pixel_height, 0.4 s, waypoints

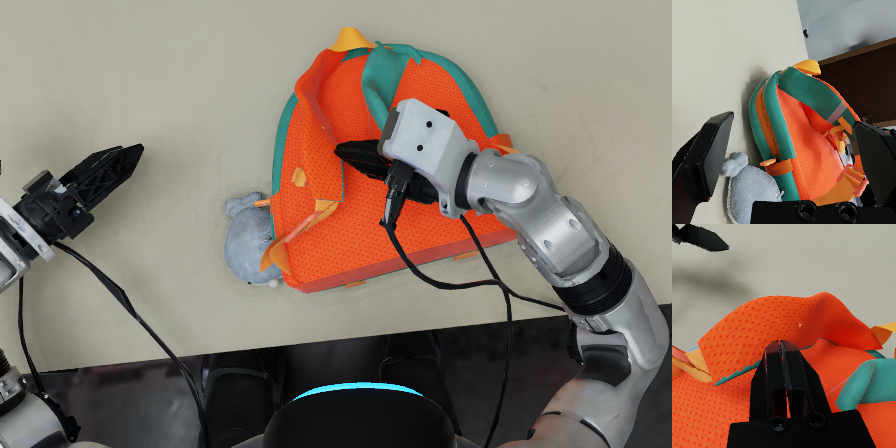R 10 739 193, -85 41 32, 35 0 94, 0. L -206 769 199, 69 18 70, 45 -87 -21, 82. Camera 914, 0 99 17, 100 0 0

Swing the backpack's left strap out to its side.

R298145174498500500500 L117156138498497503501
